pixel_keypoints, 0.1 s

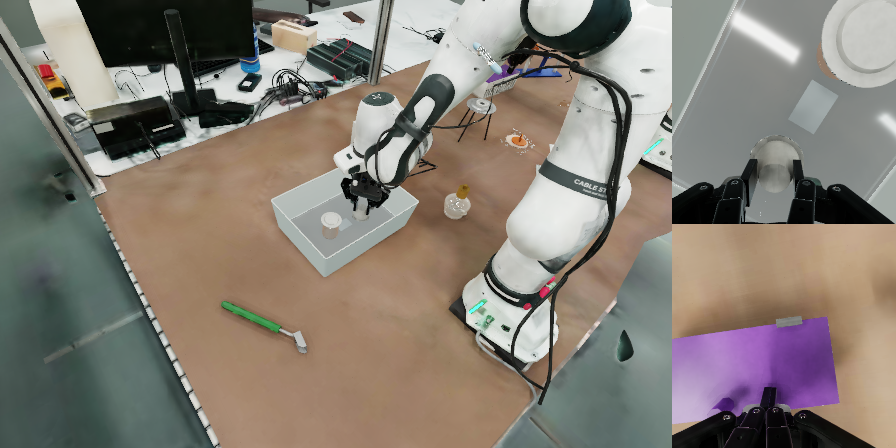R 760 -669 1559, -16 56 81, 89 -27 36, 0. L 76 -45 1043, -6 65 76, -94 -29 18, 36. Camera 788, 7 -65 -76

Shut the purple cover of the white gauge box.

R687233504669273505673272505 L531431500523476497529478503
